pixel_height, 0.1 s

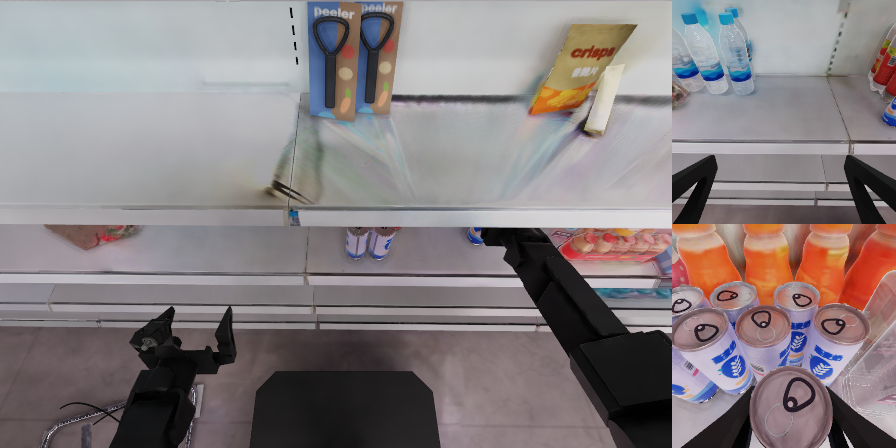R 376 602 381, 2 47 88, 100 0 -3, 50. L -242 531 129, -1 35 94, 100 1 0, 99. Base. Camera 717, 0 86 51, 100 0 0

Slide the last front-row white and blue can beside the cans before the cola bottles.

R488216115500494500480 L200314187500500500500 B500500500
